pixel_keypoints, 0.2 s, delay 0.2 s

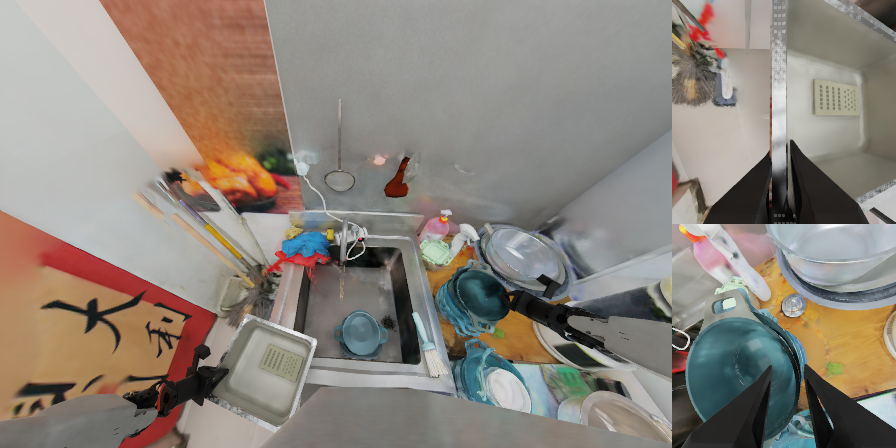R 597 256 645, 5 5 100, 88 47 -7, 37. L -374 493 626, 45 23 86, 89 -1 -46, 14. Base. Camera 1092, 0 -62 -79

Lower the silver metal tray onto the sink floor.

R710633500664604501681618500 L345744478391717482387714473 B500500500
